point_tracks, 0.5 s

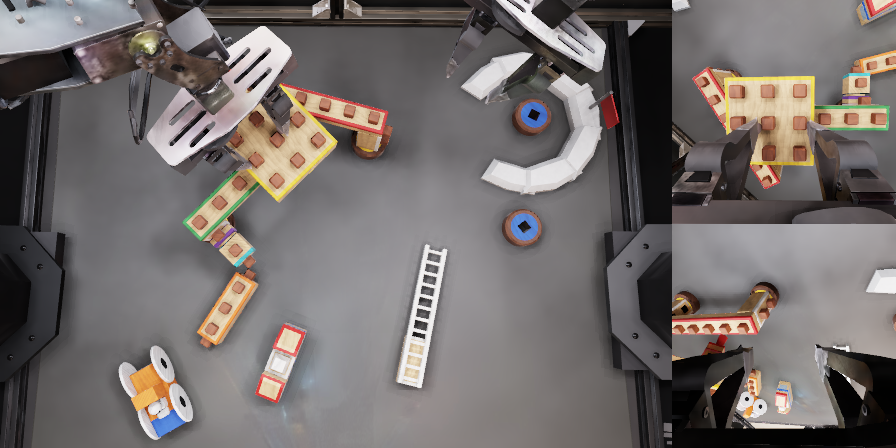R 151 -157 551, -37 28 89, 85 50 19, 50. L -81 -86 541, 19 19 96, -71 70 0, 46. Camera 712, 0 -14 -99
0: (555.6, 8.4, 0.444)
1: (447.5, 63.2, 0.544)
2: (498.2, 98.4, 0.557)
10: (214.2, 95.6, 0.425)
11: (239.4, 165.3, 0.541)
12: (282.8, 122.8, 0.541)

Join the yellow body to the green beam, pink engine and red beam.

0: (555.6, 8.6, 0.445)
1: (447.3, 63.1, 0.544)
2: (498.3, 98.5, 0.558)
10: (221.7, 55.5, 0.427)
11: (273.2, 117.9, 0.539)
12: (279.4, 100.7, 0.541)
